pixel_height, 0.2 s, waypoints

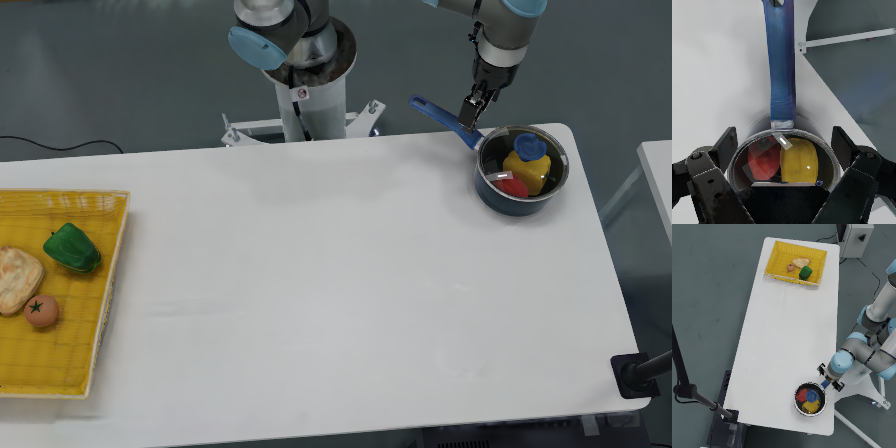R 252 871 653, 0 100 0, 60 0 80, 87. Camera 1020, -2 90 44, 100 2 0

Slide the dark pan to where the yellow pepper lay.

done
